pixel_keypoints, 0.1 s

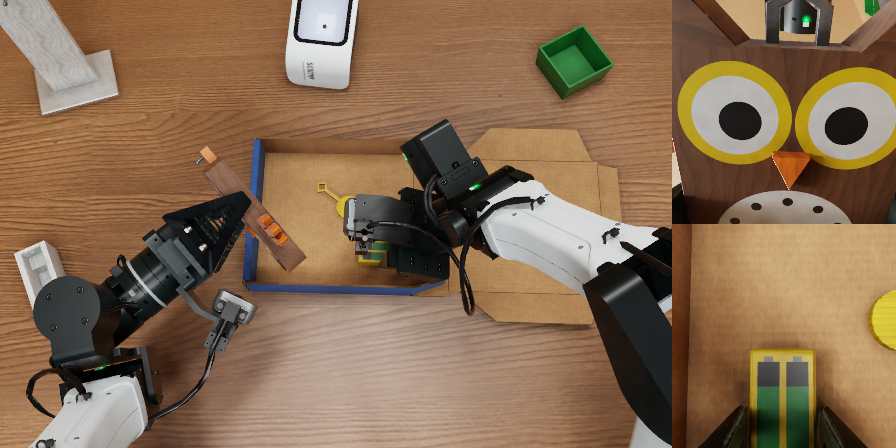R 65 33 919, -45 26 85, 5 -95 32, 33. L -97 -15 732, 76 -64 12, -9 8 99, 77. Camera 905, -4 -32 -95

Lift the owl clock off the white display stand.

R606503500551575499552505501 L310593500406482486403471515
